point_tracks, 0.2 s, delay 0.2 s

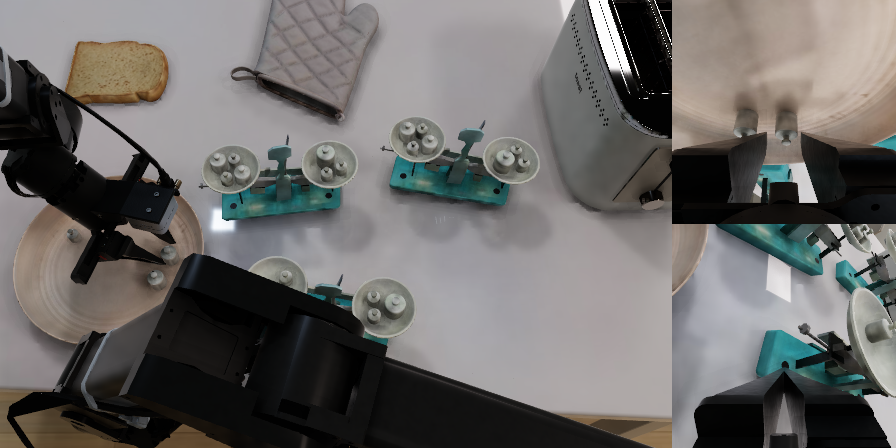R -87 114 708, 49 -34 80, 75 -30 -59, 0. L -214 30 741, 54 54 65, 26 -84 47, 29. Camera 711, 1 -47 -88
0: (190.7, 377.3, 0.612)
1: (255.5, 323.7, 0.714)
2: (267.1, 320.2, 0.702)
10: (80.4, 192.9, 0.663)
11: (168.3, 232.1, 0.752)
12: (152.3, 266.3, 0.729)

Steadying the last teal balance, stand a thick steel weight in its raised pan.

0: (193.2, 380.3, 0.616)
1: (257.7, 329.9, 0.720)
2: (269.5, 326.6, 0.708)
10: (84.5, 196.0, 0.667)
11: (171.7, 233.8, 0.757)
12: (156.6, 267.7, 0.734)
